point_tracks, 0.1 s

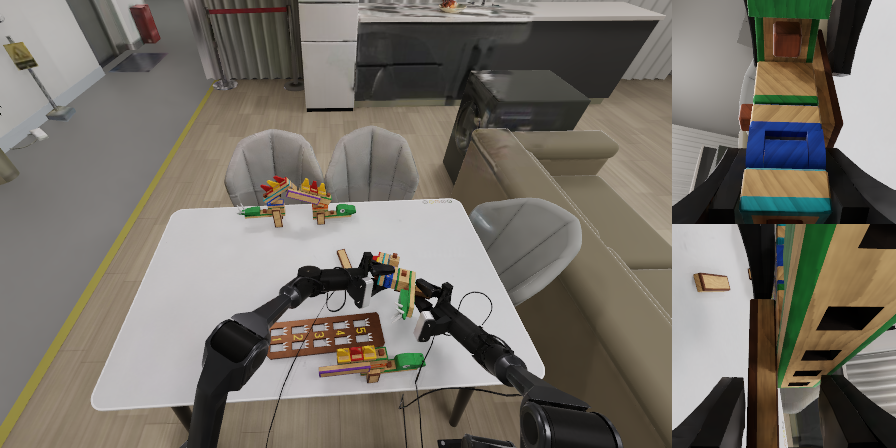R 222 179 811, -51 -46 73, 13 -87 -47, 36. L 143 144 832, 96 0 29, -13 90 42, 31. Camera 907, 0 -69 -72
0: (454.3, 322.5, 0.724)
1: (416.2, 299.1, 0.824)
2: (421.6, 282.8, 0.798)
10: (346.9, 278.7, 0.797)
11: (386.4, 284.0, 0.843)
12: (390.2, 268.6, 0.821)

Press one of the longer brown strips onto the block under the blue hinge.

0: (458.6, 326.0, 0.716)
1: (419.9, 302.2, 0.817)
2: (425.4, 285.8, 0.791)
10: (347.1, 277.6, 0.791)
11: (388.5, 278.4, 0.828)
12: (390.0, 272.4, 0.819)
